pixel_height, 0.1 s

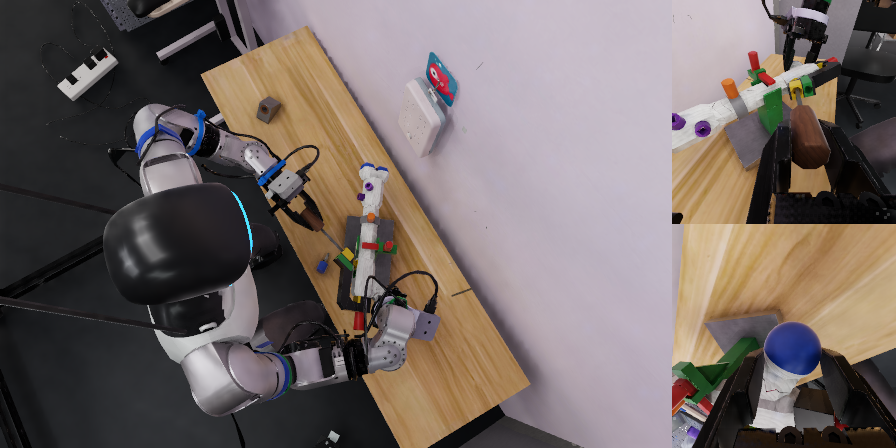R 100 977 115, 0 94 34, -35 32 -88, 45. L -42 921 264, 69 29 -66, -70 2 -72, 22. Camera 1067, 0 96 27, 100 0 0

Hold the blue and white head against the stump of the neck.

R385299091502499500455 L315222145501500500478
